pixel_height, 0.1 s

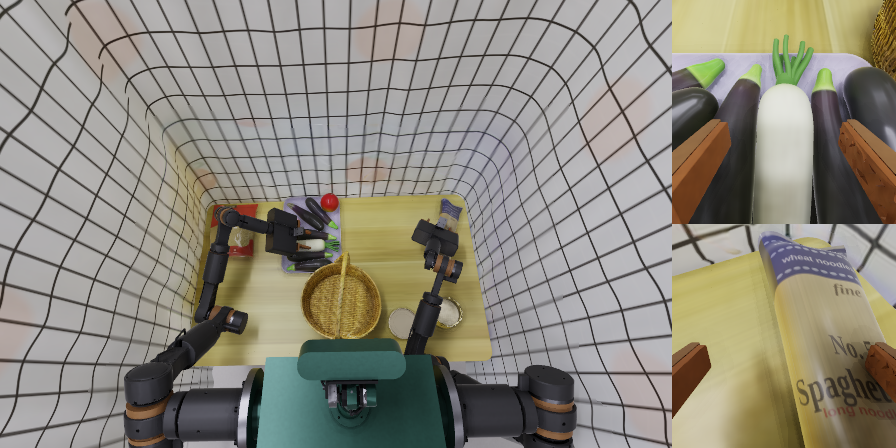R 357 1096 483, 35 65 68, 89 -2 -45, 72. L -108 1076 424, 74 67 2, 3 0 -100, 49. Camera 1155, -1 91 41, 100 1 0

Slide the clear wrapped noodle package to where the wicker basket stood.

R434226056498501504501 L307240079500500500499
